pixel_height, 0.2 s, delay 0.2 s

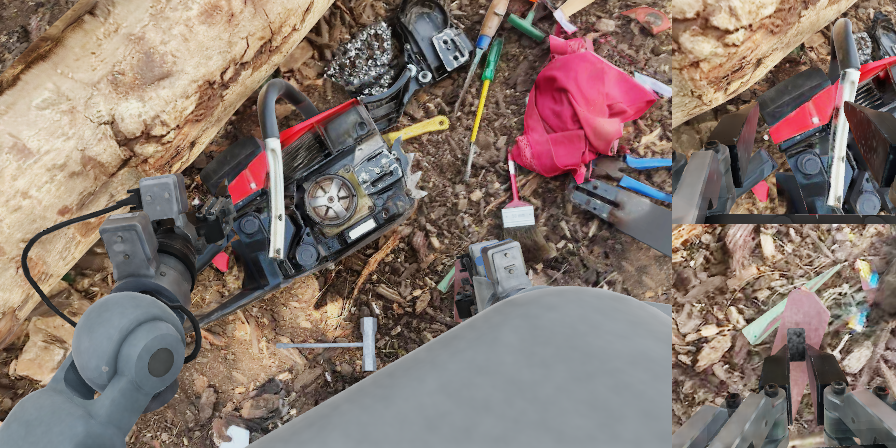R 193 1160 309, -11 91 40, 96 -1 28, 11. L -160 916 368, 8 63 77, 98 -21 7, 54. Camera 1191, 0 94 33, 100 0 0

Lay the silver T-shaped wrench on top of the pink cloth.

R468288031500500500516 L202188275500500500501
